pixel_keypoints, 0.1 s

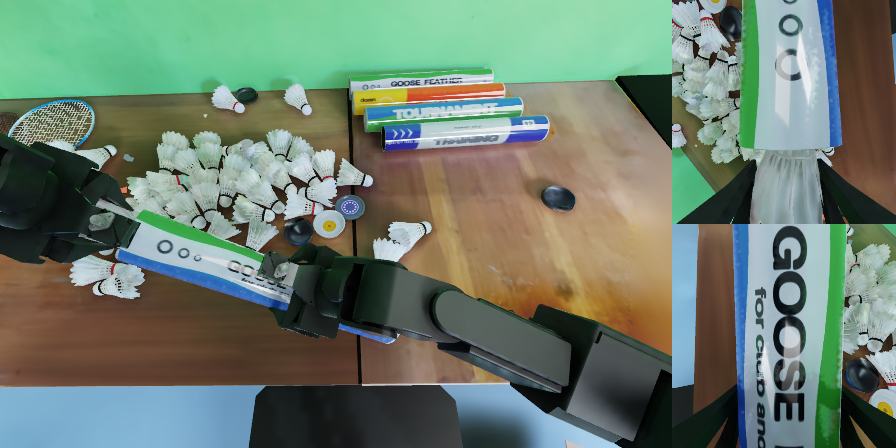R -74 91 431, -74 7 67, 25 -90 37, 63. L -264 1 351, 8 27 96, -33 92 -23, 46. Base. Camera 562, -3 -52 -85

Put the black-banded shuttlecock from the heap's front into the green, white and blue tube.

R512605500442629507456560493 L167447512265559500304452516 B500500500
